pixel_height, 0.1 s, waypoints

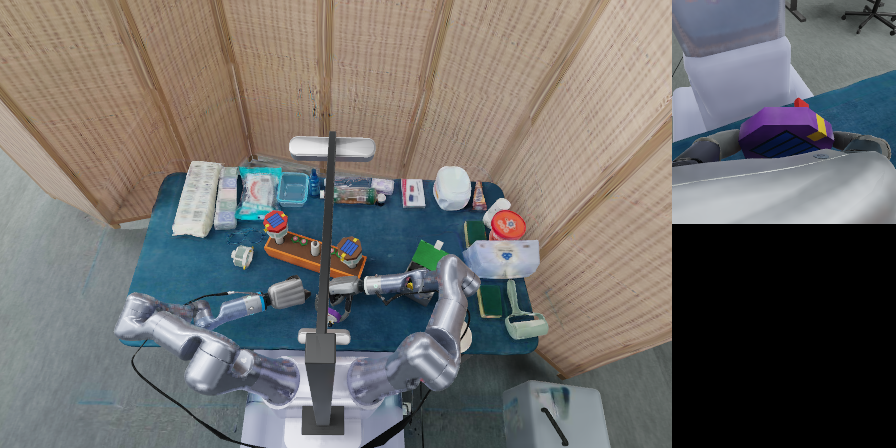R 15 1259 428, -35 50 -79, -91 0 41, 73, tips -16 84 134, -22 148 134, -28 82 85, -45 82 78, -63 85 72. L -99 1243 493, 14 91 40, 98 -19 9, 29, tips -4 91 121, 14 122 147, 16 84 79, 34 89 74, 51 88 66. Camera 1331, 2 85 52, 100 -3 0

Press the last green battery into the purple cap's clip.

R331313072499501500455i500500500m500500500l500500500 L295289082493494500498i500500500
